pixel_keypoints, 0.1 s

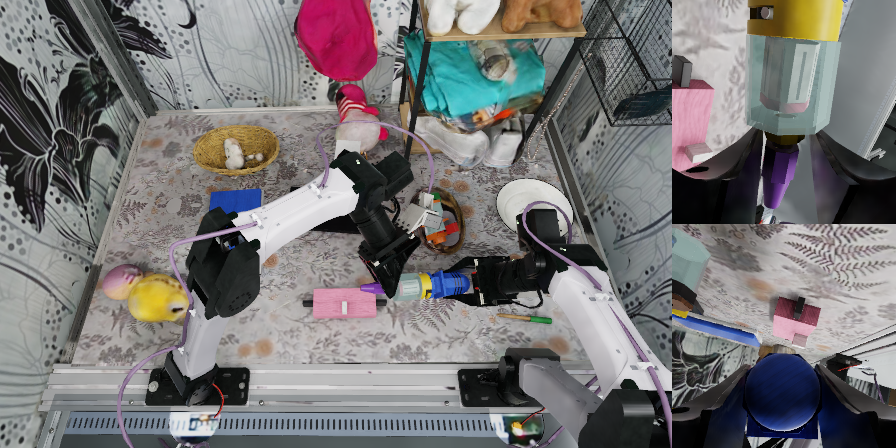R 226 120 786, -48 25 84, 7 97 -25, 42. L 100 115 748, 51 78 36, 27 25 -93, 31. Camera 852, -3 -50 -86

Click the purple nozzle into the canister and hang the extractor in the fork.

R663579503614584496615599510 L515520496550602501541588494
